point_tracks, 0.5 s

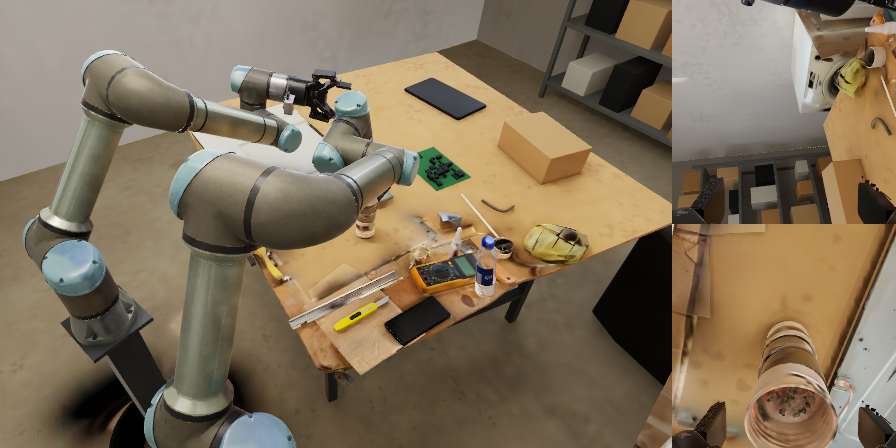R 87 -91 1284, 17 57 81, -76 -45 47, 88. L 35 -335 1266, 98 21 -4, -11 65 75, 87. Camera 993, 0 -72 -69
0: (362.0, 162.0, 1.187)
1: (383.0, 199.4, 1.259)
2: (352.1, 183.3, 1.309)
10: (305.9, 92.8, 1.271)
11: (346.2, 117.6, 1.307)
12: (351.2, 84.3, 1.226)

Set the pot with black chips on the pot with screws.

0: (362.7, 149.8, 1.162)
1: (384.2, 188.6, 1.233)
2: (352.7, 172.6, 1.284)
10: (305.9, 92.8, 1.271)
11: (346.2, 117.6, 1.307)
12: (351.3, 84.3, 1.226)
